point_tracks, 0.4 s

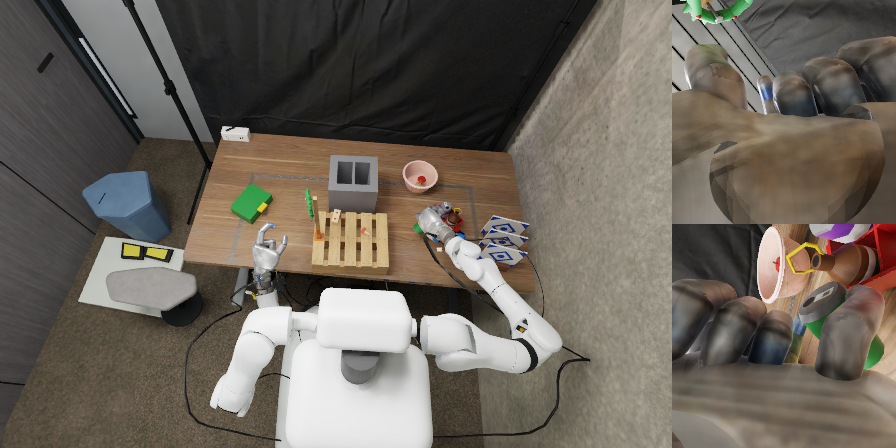R 387 -21 1445, 43 -24 87, 65 75 -11, 46, tips -51 -142 220, -55 -209 221, -19 -163 136, 2 -167 131, 22 -172 125. L -193 30 1211, 71 -71 3, -70 -69 19, 41, tips -44 137 216, -46 199 218, -11 152 137, 10 155 132, 31 158 127. Camera 1379, 1 -48 -88
0: (425.0, 226.3, 1.341)
1: (425.8, 212.8, 1.449)
2: (436.8, 225.1, 1.442)
3: (-0.051, -0.142, 0.220)
4: (-0.055, -0.209, 0.221)
5: (-0.019, -0.163, 0.136)
6: (0.002, -0.167, 0.131)
7: (0.022, -0.172, 0.125)
10: (254.1, 257.8, 1.207)
11: (273.4, 226.6, 1.216)
12: (285.3, 239.0, 1.205)
13: (-0.044, 0.137, 0.216)
14: (-0.046, 0.199, 0.218)
15: (-0.011, 0.152, 0.137)
16: (0.010, 0.155, 0.132)
17: (0.031, 0.158, 0.127)

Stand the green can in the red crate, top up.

0: (434.3, 232.9, 1.334)
1: (439.0, 216.5, 1.427)
2: (443.1, 219.5, 1.425)
10: (254.2, 257.7, 1.207)
11: (273.2, 226.3, 1.217)
12: (285.6, 239.3, 1.205)
13: (-0.044, 0.138, 0.216)
